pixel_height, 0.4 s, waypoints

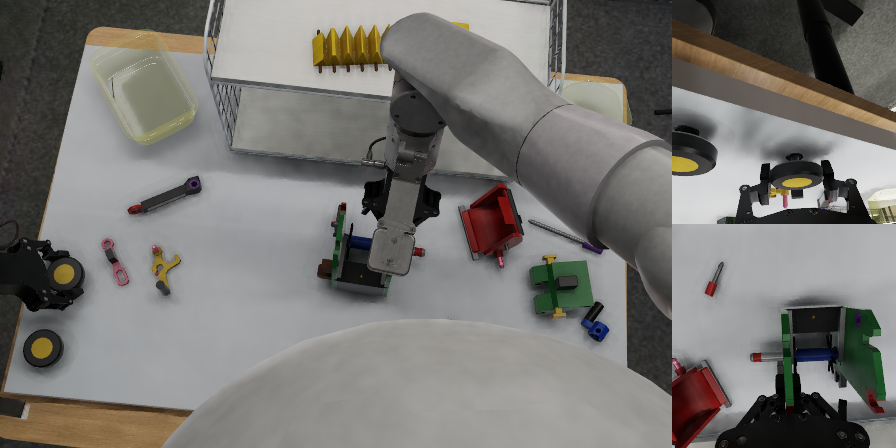R 73 924 310, -4 97 -25, -99 0 16, 6. L -350 996 266, 45 87 21, -42 0 91, 47. Camera 1021, 0 95 32, 100 0 0

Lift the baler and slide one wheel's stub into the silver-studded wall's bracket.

R397225098500500500494 L058271043500500500487
